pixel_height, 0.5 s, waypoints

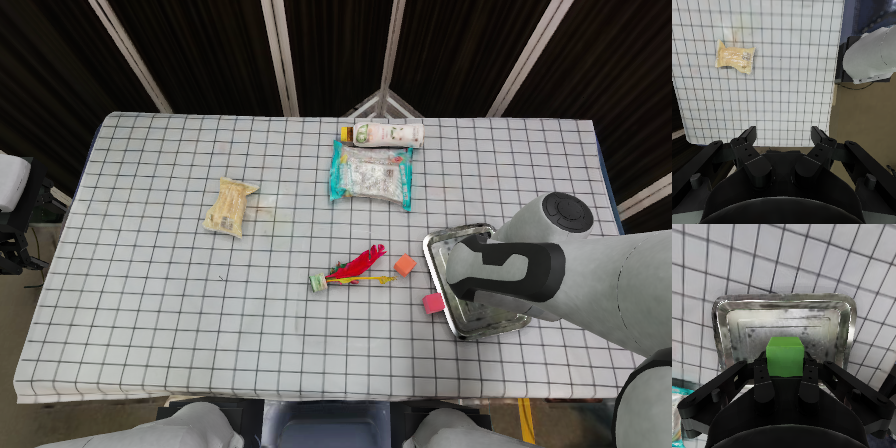R 317 791 210, -1 100 0, 21 0 -98, 43. L -449 544 205, 1 100 -1, -2 -1 -100, 85. Camera 846, 0 92 38, 100 0 0

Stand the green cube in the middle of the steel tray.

R482274053500500500460 L050236302500500500500
